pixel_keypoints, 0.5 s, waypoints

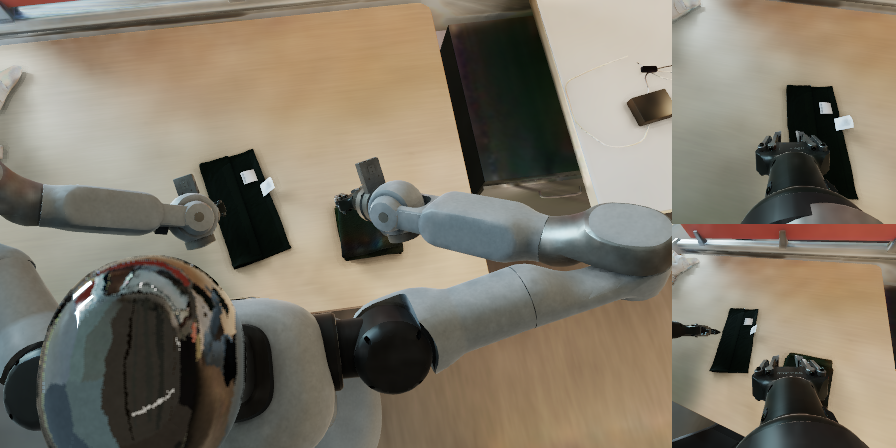R 21 -68 1112, -28 -14 95, 91 -34 22, 37. L -317 -34 1209, -13 -9 99, 94 -32 10, 36. Camera 1197, 0 -29 -96

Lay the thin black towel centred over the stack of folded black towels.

R525464500499462501519452499 L374491529390480526370490526
